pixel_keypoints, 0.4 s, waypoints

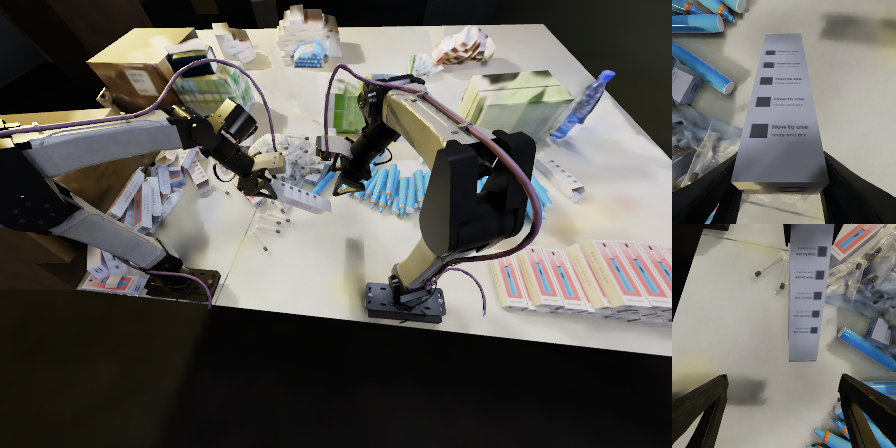R 1 -111 568, -57 46 68, -5 -85 53, 76. L -175 -99 632, 52 44 73, 6 84 -55, 49. Camera 656, -5 -53 -85

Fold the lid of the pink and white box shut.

R533388506502457507500418501 L402406499437459503439435495
